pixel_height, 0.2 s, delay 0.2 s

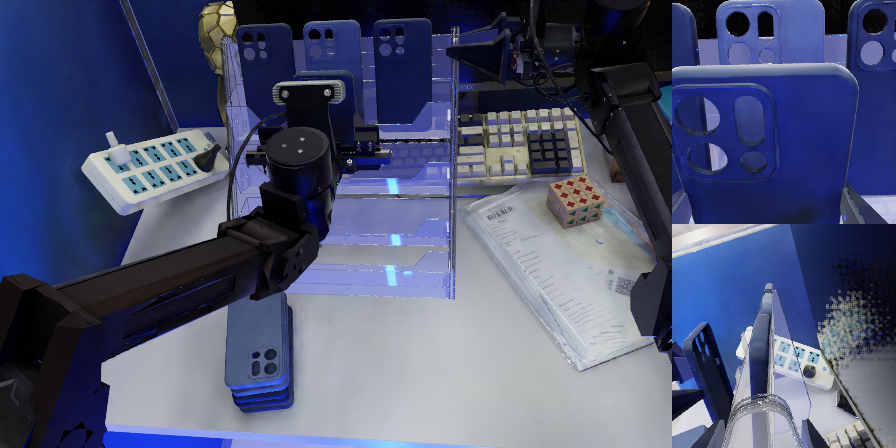R 94 465 694, -99 -5 15, 13 30 94, 41. L -74 500 617, 11 10 99, 99 1 -11, 71. Camera 766, -9 74 66, 99 12 0

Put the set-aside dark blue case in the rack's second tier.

R456047301500500500485 L329114273503500498487
